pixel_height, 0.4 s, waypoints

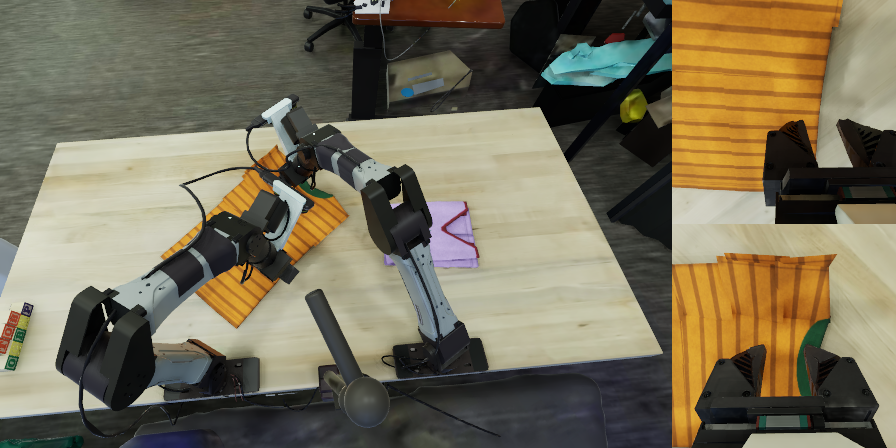R -133 815 586, -40 87 27, 65 6 75, 47. L -145 794 331, 11 97 20, 78 3 -62, 39. Camera 851, -1 87 48, 100 1 0

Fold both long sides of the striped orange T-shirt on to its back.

R285175039511499502501 L281269045500504496501
